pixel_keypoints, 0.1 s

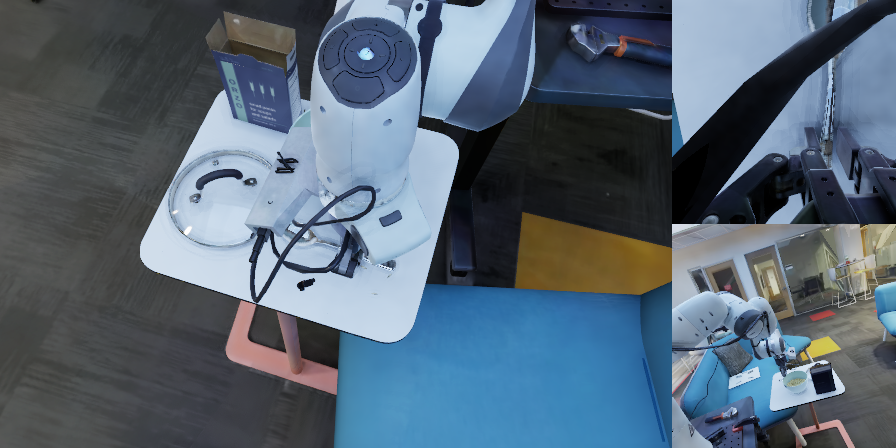R 29 39 607, 1 45 89, 33 -84 42, 17. Camera 573, 1 -45 -89

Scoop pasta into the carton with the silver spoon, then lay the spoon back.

R524480500519551506523532494
